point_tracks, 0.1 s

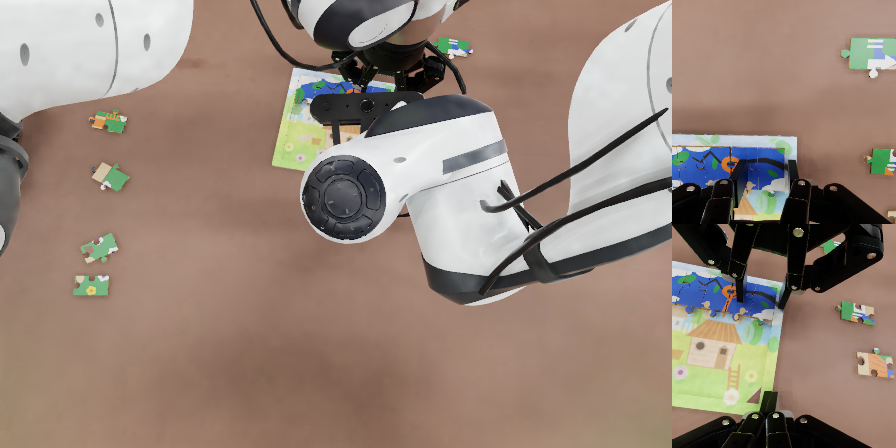R 63 -64 920, 15 -12 98, 99 -2 -16, 0. L 58 -172 954, -6 32 94, 98 19 0, 39. Camera 866, 1 -33 -94
0: (376.0, 179.4, 0.802)
1: (377.4, 173.8, 0.921)
2: (393.1, 173.3, 0.918)
10: (392.3, 42.6, 0.840)
11: (401.6, 97.7, 0.954)
12: (357.8, 89.1, 0.954)

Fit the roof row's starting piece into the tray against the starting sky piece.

0: (376.1, 179.4, 0.802)
1: (377.3, 173.8, 0.921)
2: (393.1, 173.3, 0.918)
10: (392.4, 35.2, 0.826)
11: (401.8, 92.2, 0.939)
12: (356.9, 83.6, 0.939)
